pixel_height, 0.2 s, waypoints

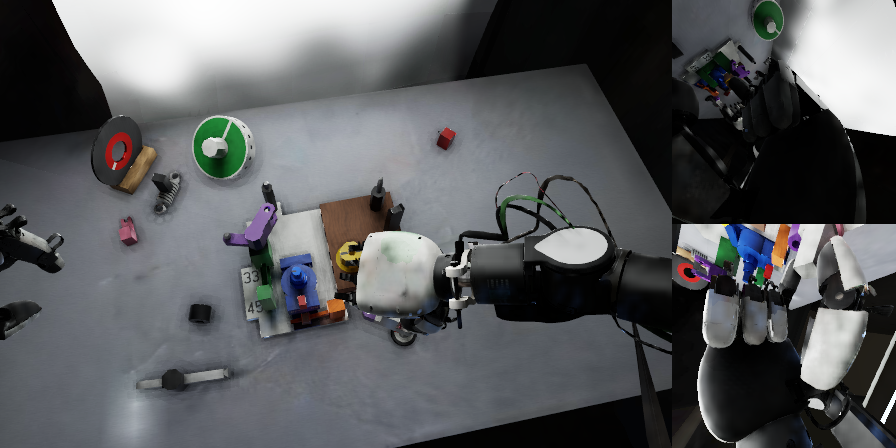R 72 558 134, -18 86 -49, 94 0 -35, 20, tips 43 96 68, 46 50 73, 27 74 4, 40 74 -9, 51 73 -27. L -322 454 140, 67 73 -11, 43 -26 87, 34, tips 35 -103 70, 35 -43 72, 12 -75 5, 24 -77 -10, 38 -77 -26. Camera 640, 0 90 43, 100 0 0

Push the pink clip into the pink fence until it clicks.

R391316075500500500480t500500500 L041286186500500500506t500501500i500499500
